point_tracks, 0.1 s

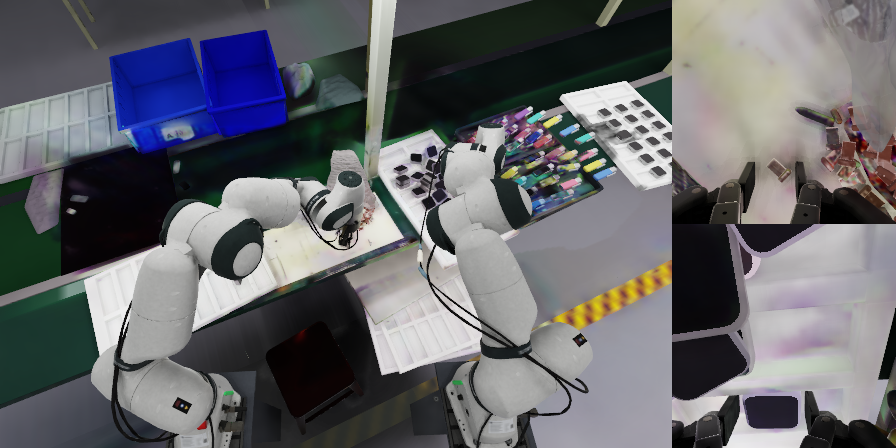R 541 -32 1318, 16 78 60, 94 -31 16, 58. L 46 61 1282, 1 53 85, 33 -80 50, 38. Camera 1147, -2 -51 -86
0: (484.8, 188.1, 1.245)
1: (472.5, 218.7, 1.311)
2: (490.8, 212.2, 1.324)
10: (349.2, 223.1, 1.180)
11: (351.1, 234.3, 1.297)
12: (346.1, 247.5, 1.268)

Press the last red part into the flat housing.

0: (484.8, 188.2, 1.245)
1: (472.5, 218.7, 1.311)
2: (490.9, 212.2, 1.324)
10: (349.6, 223.3, 1.181)
11: (347.0, 234.1, 1.298)
12: (351.3, 247.5, 1.269)
